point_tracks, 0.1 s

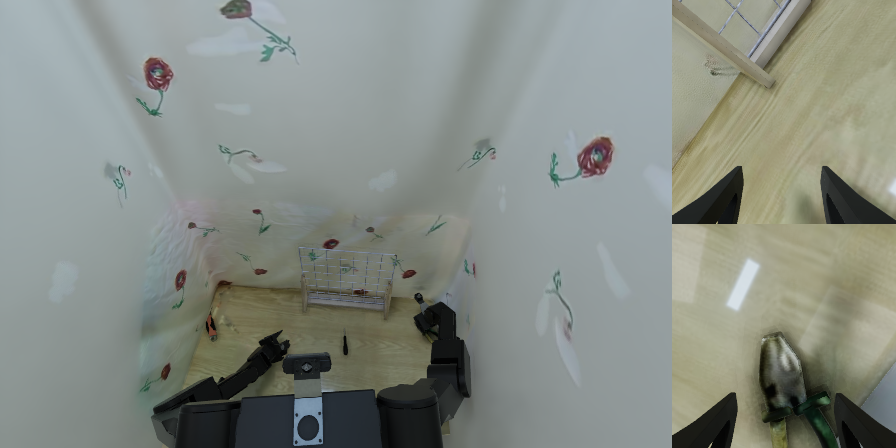R 374 420 1356, -7 52 85, 90 -33 28, 59. L -215 463 1308, 43 -29 85, 53 85 2, 47. Camera 1347, -1 -66 -75
0: (433.3, 315.3, 1.253)
1: (416.2, 326.9, 1.345)
2: (431.6, 319.1, 1.367)
10: (265.3, 356.0, 1.205)
11: (287.9, 344.0, 1.308)
12: (279.2, 330.2, 1.307)

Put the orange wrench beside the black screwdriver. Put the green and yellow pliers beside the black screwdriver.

0: (433.3, 315.3, 1.253)
1: (416.1, 326.9, 1.345)
2: (431.6, 319.1, 1.367)
10: (258.4, 357.3, 1.207)
11: (279.9, 342.7, 1.314)
12: (269.0, 330.6, 1.311)
